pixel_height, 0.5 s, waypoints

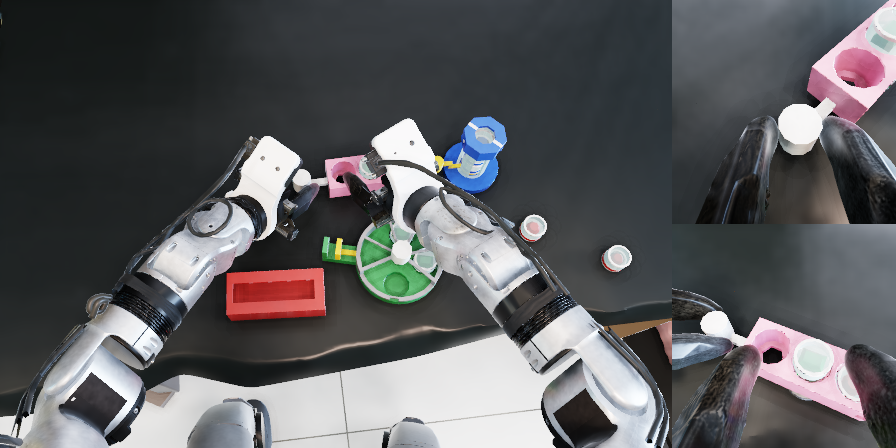R 42 645 308, -44 56 70, 85 2 52, 45. L -45 690 311, 48 59 64, 80 0 -60, 22. Camera 723, 0 94 35, 100 0 0

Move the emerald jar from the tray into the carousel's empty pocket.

R373163051501501499499 L300183031500500500478
